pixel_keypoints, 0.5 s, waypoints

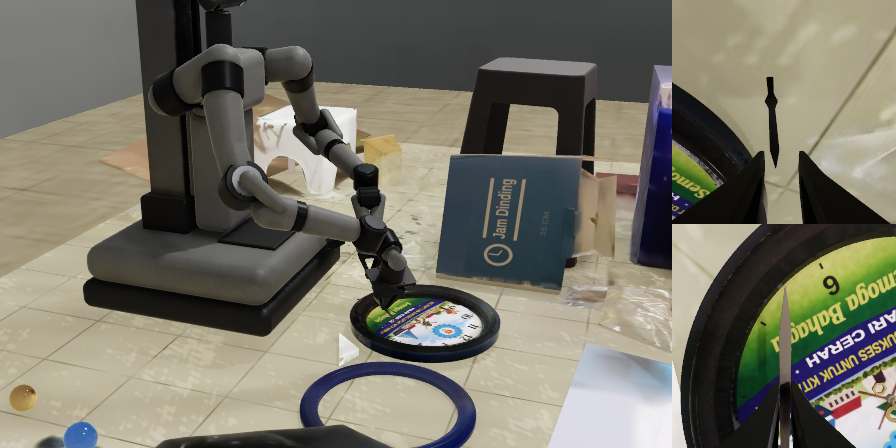R 112 185 1843, -12 77 63, 93 -12 33, 7. L 87 123 2025, 2 94 34, -9 -33 94, 21. Camera 881, 0 -94 -34

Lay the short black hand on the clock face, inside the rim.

R558572502546630503553628501 L535516501533576501535587501
